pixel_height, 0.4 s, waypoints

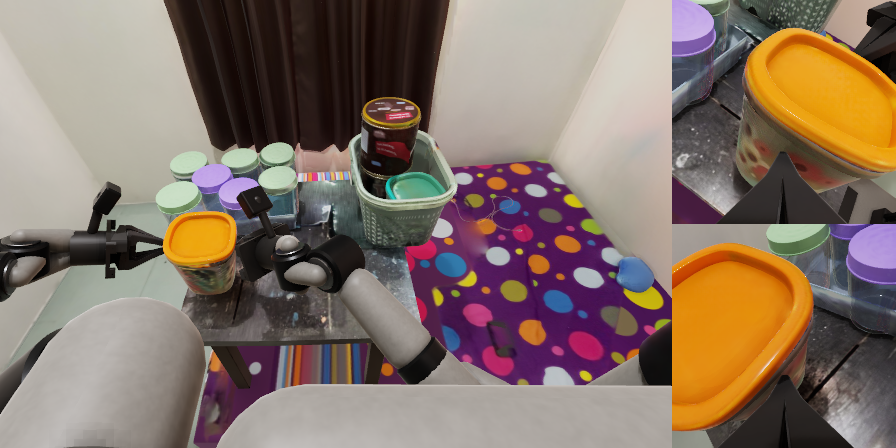R -180 470 397, -74 46 50, 64 24 73, 0. L -313 460 391, 82 43 38, 52 -29 -80, 0. Base. Camera 619, -1 72 70, 100 1 0

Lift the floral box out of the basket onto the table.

R244259116501500502500 L172258124501501501500 B500500500
